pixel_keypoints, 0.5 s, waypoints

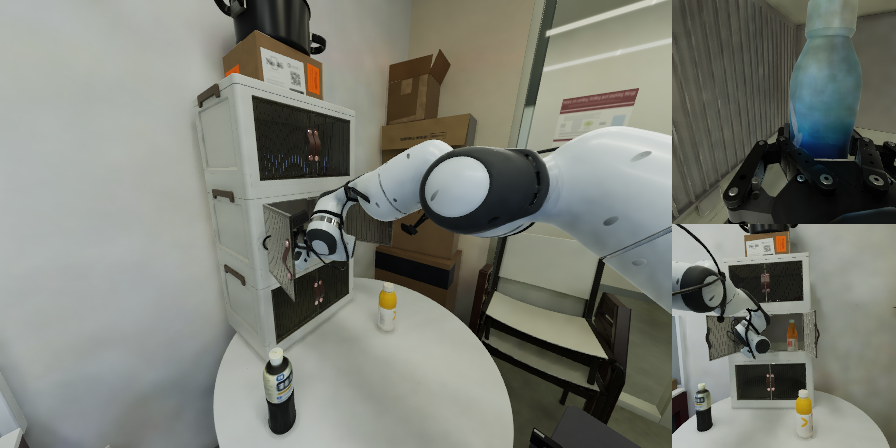R -274 49 745, -96 -8 28, 29 -25 92, 64. Camera 612, -1 -97 -25

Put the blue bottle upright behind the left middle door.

R453527498414528490432515508
